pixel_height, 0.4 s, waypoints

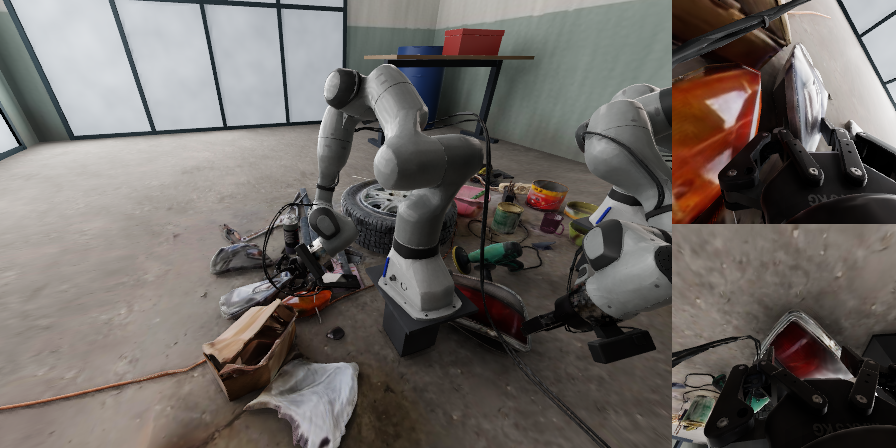R 516 585 466, -5 92 39, -98 3 -22, 87. L -207 674 721, -80 53 -26, -59 -65 49, 46. Camera 740, 0 51 86, 100 0 0

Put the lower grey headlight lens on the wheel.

R538329155500498500501 L276283073510495506460
